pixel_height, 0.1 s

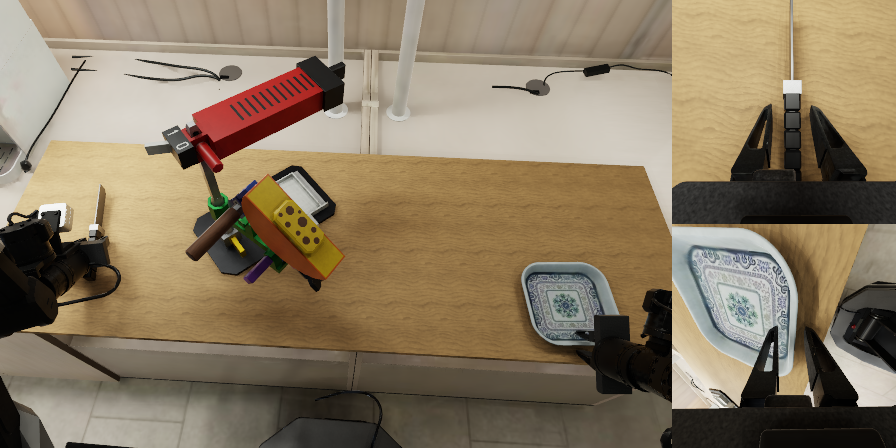R 399 716 220, 0 88 47, 0 47 -88, 22. L -448 721 412, -9 64 77, 99 0 12, 34. Camera 774, 0 85 53, 100 0 0

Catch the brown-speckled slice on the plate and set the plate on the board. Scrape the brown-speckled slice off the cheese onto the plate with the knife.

R583344058500500500478 L094242053500500500470
